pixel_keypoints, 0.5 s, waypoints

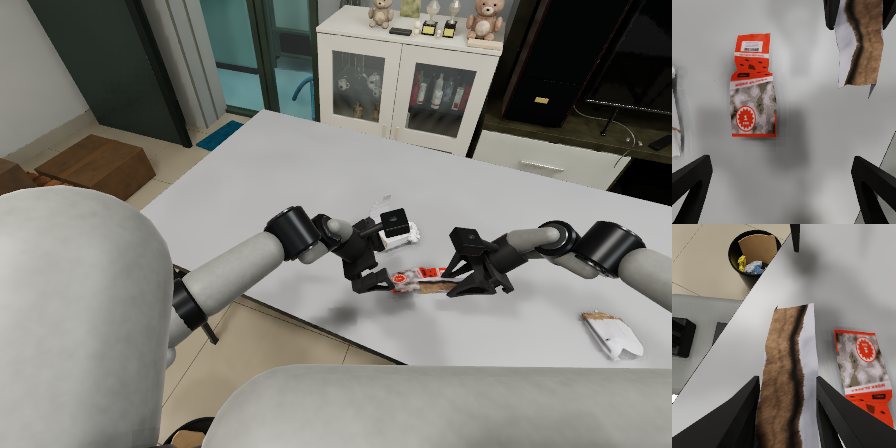R 213 114 621, -67 56 49, -10 -72 68, 34. L 94 83 649, 66 45 60, 10 74 -67, 89. Base. Camera 667, 0 -68 -73

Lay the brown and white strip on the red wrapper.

R672541500617605506609576494 L508525500 B523491515
